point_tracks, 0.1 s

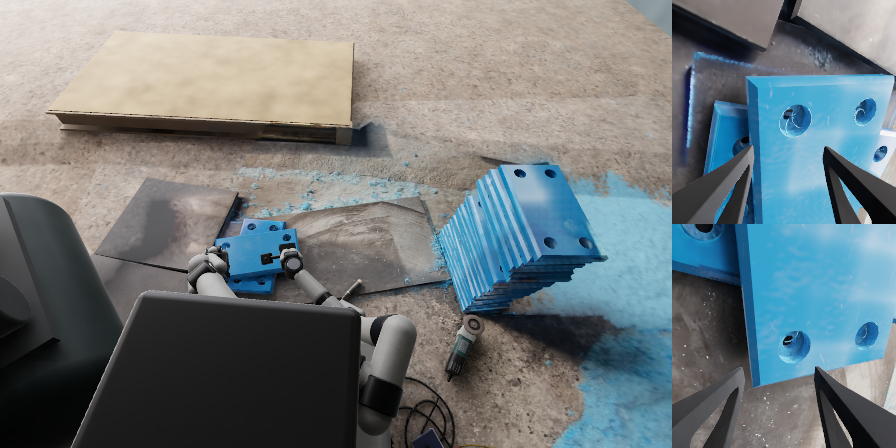R -207 151 1374, -20 26 95, -17 -96 23, 55. L -475 183 1344, -20 24 95, -17 -96 21, 56. Camera 1349, 2 -56 -83
0: (289.3, 254.5, 1.260)
1: (288.9, 268.0, 1.365)
2: (286.5, 250.7, 1.383)
10: (218.1, 264.3, 1.230)
11: (221.7, 258.9, 1.352)
12: (223.3, 276.9, 1.336)

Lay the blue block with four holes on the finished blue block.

done
